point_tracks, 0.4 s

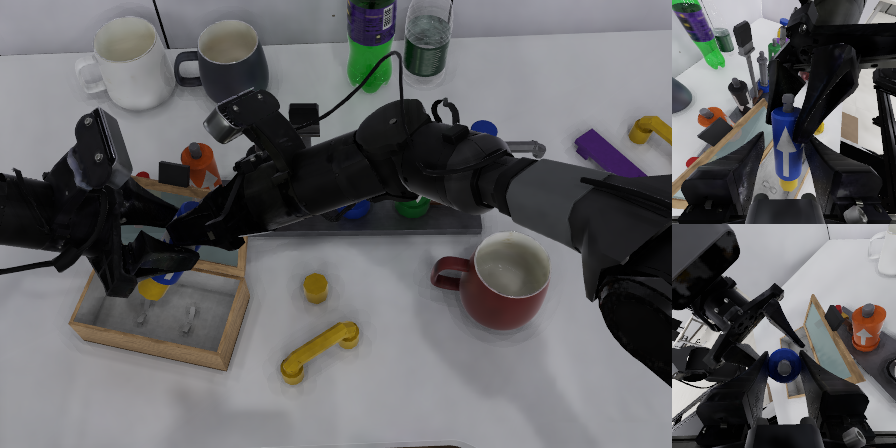R -133 -2 636, -87 27 42, 30 -38 87, 36. L -153 12 649, 72 16 67, 38 72 -58, 49. Camera 719, -2 -50 -86
0: (302.3, 183.7, 0.586)
1: (178.8, 233.2, 0.612)
2: (207.9, 210.7, 0.660)
10: (49.4, 216.0, 0.568)
11: (184.9, 264.3, 0.629)
12: (167.5, 211.4, 0.669)

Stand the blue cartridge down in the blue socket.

0: (305.4, 178.2, 0.584)
1: (184.4, 222.6, 0.616)
2: (206.5, 205.8, 0.653)
10: (35.1, 214.4, 0.562)
11: (172.3, 265.3, 0.624)
12: (155.0, 210.1, 0.664)
